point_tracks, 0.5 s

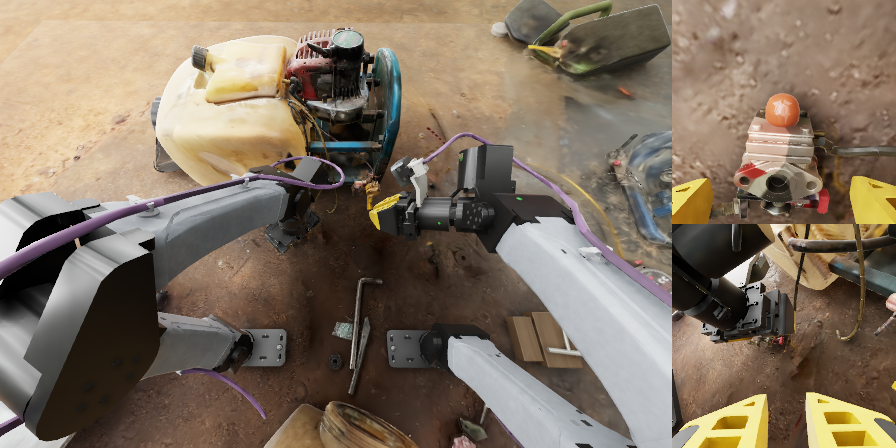R 81 -24 438, -83 -7 56, 51 -50 70, 15. L -107 23 565, -15 28 95, 69 -66 30, 66. Camera 557, 0 -39 -92
0: (443.4, 214.5, 0.371)
1: (373.5, 216.1, 0.426)
2: (380.3, 207.9, 0.450)
10: (292.0, 218.7, 0.452)
11: (306.4, 222.0, 0.578)
12: (281.1, 244.5, 0.552)

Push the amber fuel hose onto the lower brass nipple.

0: (443.4, 214.5, 0.371)
1: (373.7, 216.0, 0.427)
2: (380.1, 208.1, 0.450)
10: (292.5, 213.9, 0.416)
11: (308.0, 217.6, 0.543)
12: (280.1, 240.9, 0.518)
